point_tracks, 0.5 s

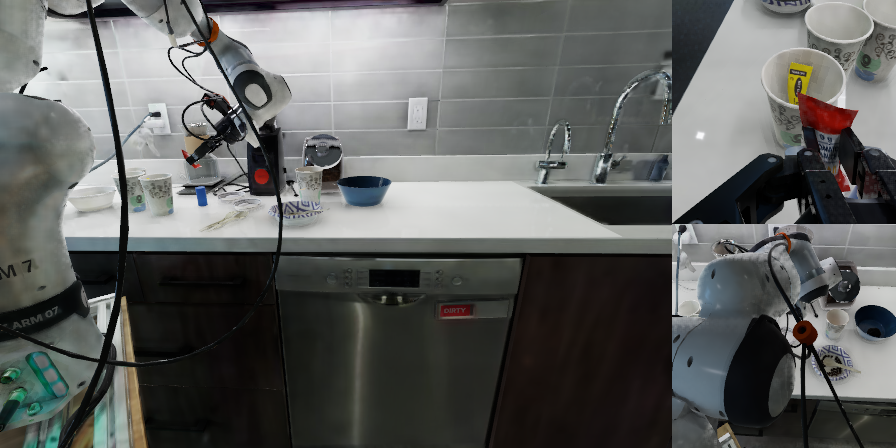R -418 -188 955, -80 58 12, -11 -35 93, 21. Camera 301, -2 -94 -34
0: (224.3, 134.4, 0.941)
1: (190.9, 160.9, 0.936)
2: (195.0, 158.6, 0.974)

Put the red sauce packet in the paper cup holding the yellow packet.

0: (195.3, 140.0, 0.934)
1: (159.4, 162.1, 0.933)
2: (162.0, 161.0, 0.952)
